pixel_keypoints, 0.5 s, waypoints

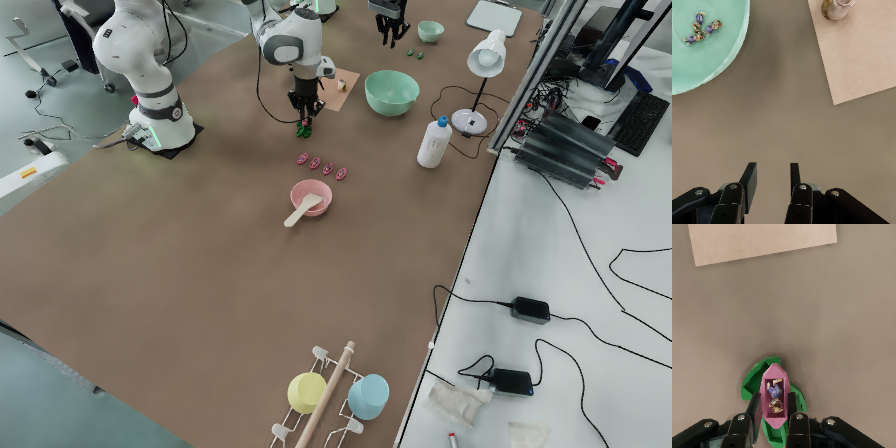R -104 -370 1269, -7 57 82, 90 39 -20, 25. L 204 -696 1391, -5 57 82, -81 -51 30, 31. Camera 883, 6 -57 -82

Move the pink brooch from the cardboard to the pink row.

R457325439455369443460371447 L564210451551253459563264451
